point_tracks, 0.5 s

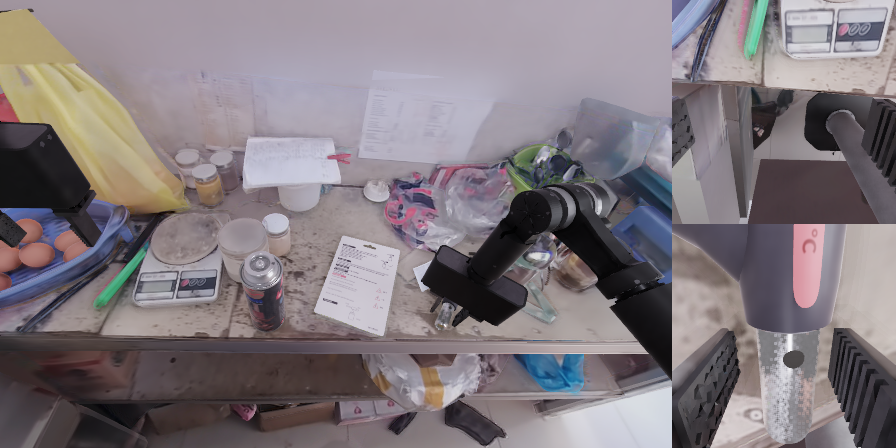R 218 174 566, -11 67 73, 82 47 -31, 41. L -354 12 357, -9 66 74, 99 0 12, 80. Camera 530, 10 -67 -73
0: (474.5, 280.3, 0.477)
1: (432.1, 303.6, 0.575)
2: (461.1, 321.2, 0.556)
10: (-31.0, 152.2, 0.268)
11: (95.8, 233.6, 0.363)
12: (6.6, 233.9, 0.351)

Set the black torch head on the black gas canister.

0: (474.5, 280.4, 0.477)
1: (441.6, 309.4, 0.569)
2: (451.2, 315.2, 0.563)
10: (-31.0, 152.1, 0.268)
11: (95.8, 233.6, 0.363)
12: (6.6, 233.9, 0.351)
